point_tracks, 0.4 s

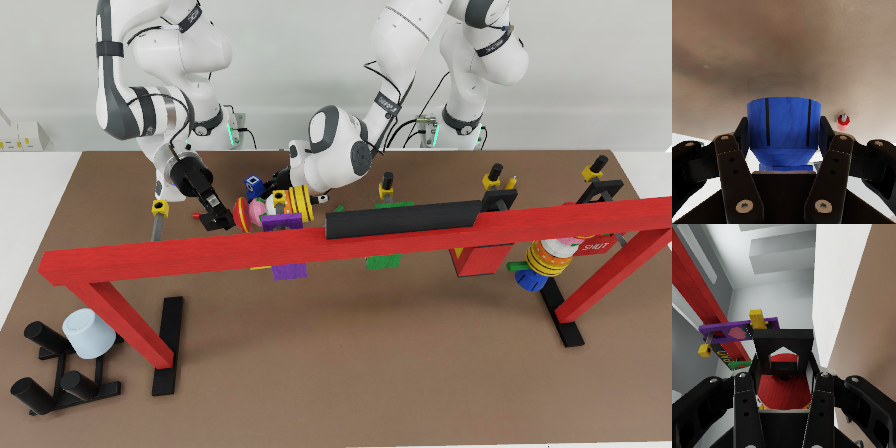R -218 -13 808, 62 62 -48, 10 55 83, 46. L -203 -73 1074, -74 19 64, -35 71 -61, 57. Camera 876, 2 -58 -81
0: (196.0, 182.3, 0.866)
1: (218.5, 207.4, 0.780)
2: (229.6, 226.5, 0.835)
10: (288.8, 184.3, 0.996)
11: (250.7, 206.0, 1.050)
12: (264.6, 186.0, 1.097)

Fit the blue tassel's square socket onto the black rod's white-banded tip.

0: (196.0, 182.2, 0.866)
1: (222.0, 213.4, 0.797)
2: (226.5, 221.0, 0.819)
10: (300.0, 151.5, 0.945)
11: (276.3, 189.9, 1.008)
12: (280.7, 181.2, 1.035)
